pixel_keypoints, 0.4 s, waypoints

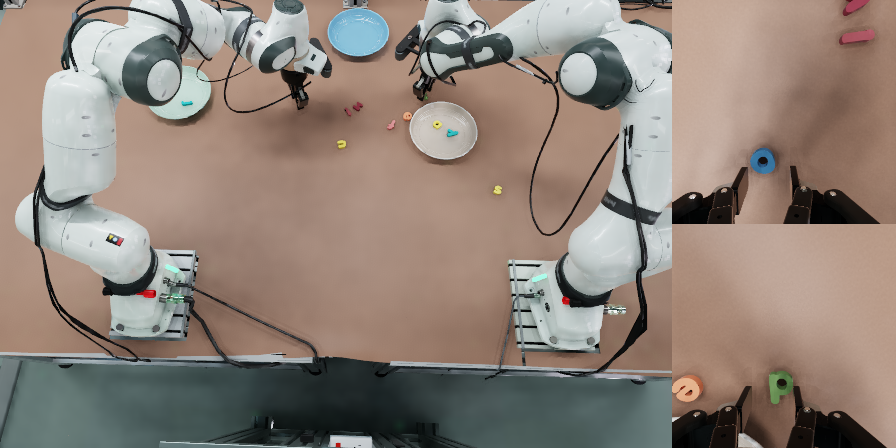R 270 -400 1387, 1 39 92, 61 -74 30, 41. L -116 -373 1381, 0 38 92, 40 85 -35, 42. Camera 1174, -1 -37 -93

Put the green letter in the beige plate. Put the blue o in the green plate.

R593264511580315510592293511 L461277510469330509460304511
